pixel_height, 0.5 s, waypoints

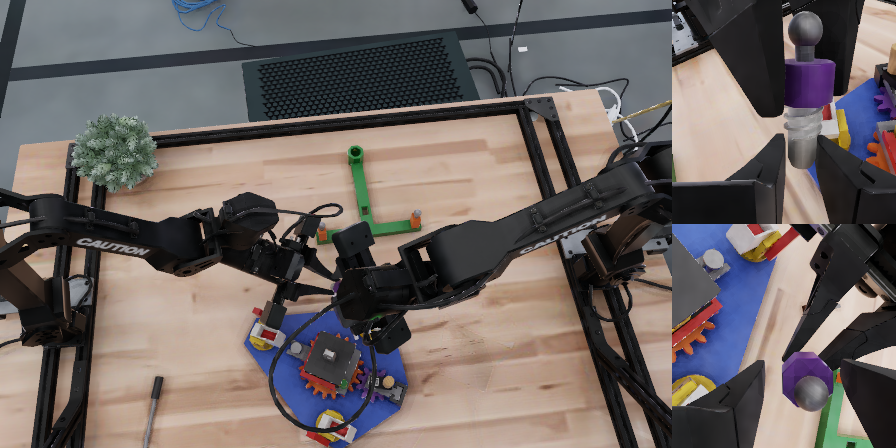R 0 740 229, -56 80 22, -36 -47 81, 41. L -18 771 242, 87 43 -23, -35 22 -91, 14. Camera 884, -1 91 41, 100 2 0

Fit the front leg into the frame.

R343288141500500500472 L332286113500500500486
